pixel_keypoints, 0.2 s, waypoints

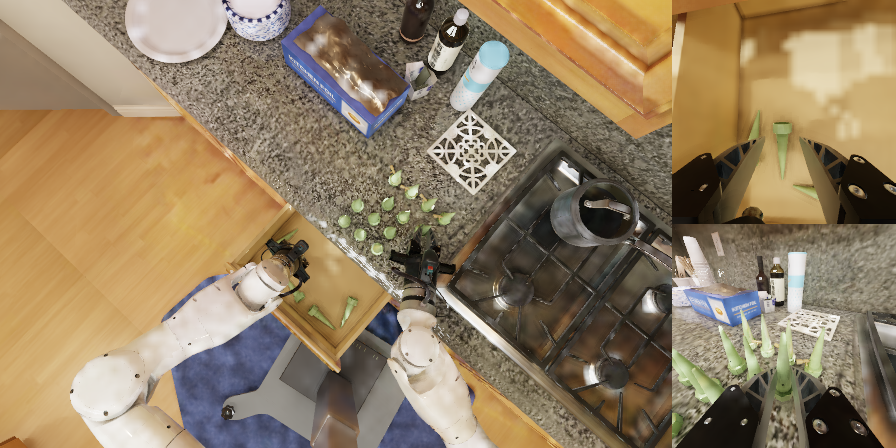R 209 18 897, 20 -82 54, 97 22 -3, 16. L -115 82 1086, 17 -17 97, 70 71 0, 44. Camera 952, 0 -14 -99

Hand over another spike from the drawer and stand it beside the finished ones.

R583578506583510505591513505 L449557511468551509455531509
